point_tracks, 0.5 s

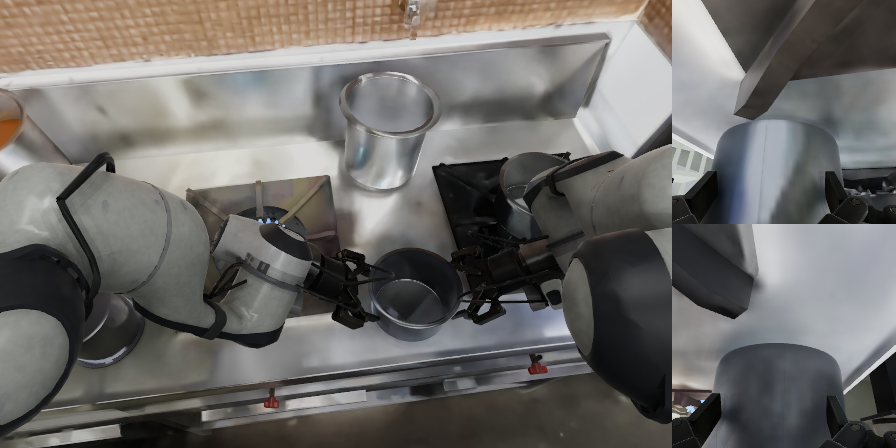R 221 149 846, -76 43 48, 15 85 -51, 87. L 85 151 843, 78 37 51, 6 -85 53, 88. Camera 855, 0 -52 -85
0: (499.3, 274.9, 0.788)
1: (436.3, 272.8, 0.873)
2: (451.2, 321.6, 0.819)
10: (331.6, 280.1, 0.782)
11: (377.7, 273.8, 0.871)
12: (377.3, 323.5, 0.814)

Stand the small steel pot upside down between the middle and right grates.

0: (498.7, 273.4, 0.743)
1: (431.3, 269.0, 0.825)
2: (446.1, 321.4, 0.774)
10: (343.6, 278.7, 0.741)
11: (392.5, 269.8, 0.827)
12: (392.2, 322.9, 0.775)
